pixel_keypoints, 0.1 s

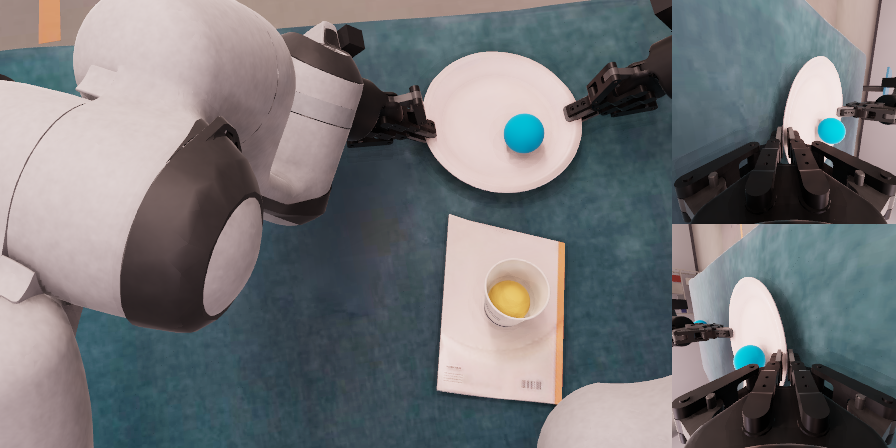R 314 -145 1069, -74 33 59, 66 17 73, 6. L 107 -120 1060, 73 13 67, 67 -35 -66, 6. Camera 983, 0 -35 -94

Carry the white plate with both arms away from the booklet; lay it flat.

R834269500740328502747334498 L517328498590354500579364496
